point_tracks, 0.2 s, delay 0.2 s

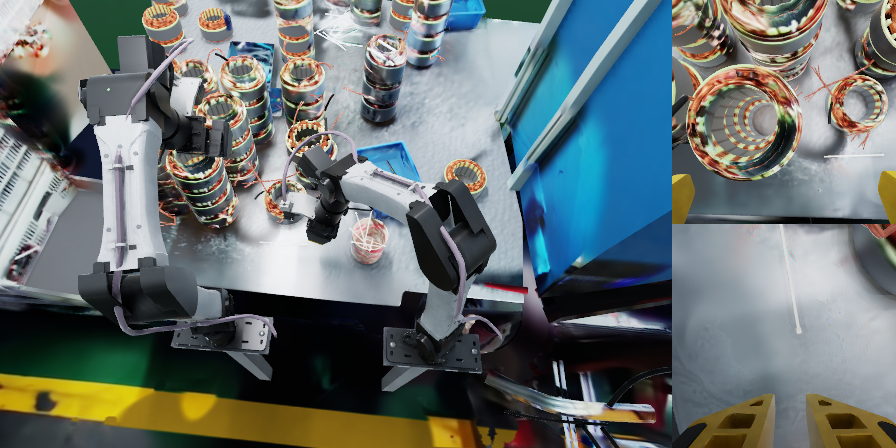R -45 21 894, -30 48 82, 20 -81 55, 14. L -264 -152 715, 1 1 100, 100 7 -1, 94. Camera 878, 2 -48 -88
0: (331.8, 206.0, 0.795)
1: (315.0, 239.0, 0.884)
2: (318.4, 227.0, 0.903)
10: (165.6, 125.2, 0.595)
11: (225.1, 144.6, 0.714)
12: (164.4, 140.2, 0.715)

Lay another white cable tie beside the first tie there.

0: (362.4, 198.5, 0.728)
1: (342.2, 228.9, 0.827)
2: (350.7, 218.1, 0.843)
10: (165.6, 125.1, 0.595)
11: (225.1, 144.6, 0.714)
12: (164.4, 140.2, 0.715)
